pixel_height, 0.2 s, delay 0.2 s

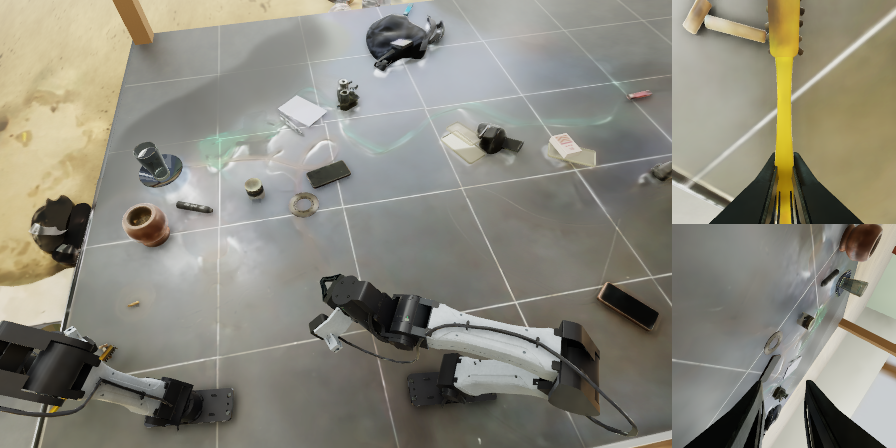R -33 744 318, -54 57 62, -63 -76 15, 30. L -635 900 142, 15 99 -5, 87 -15 -47, 10. Camera 1047, -2 84 54, 100 2 0

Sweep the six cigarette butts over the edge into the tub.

R330286303500500500501 L090397120497502503490
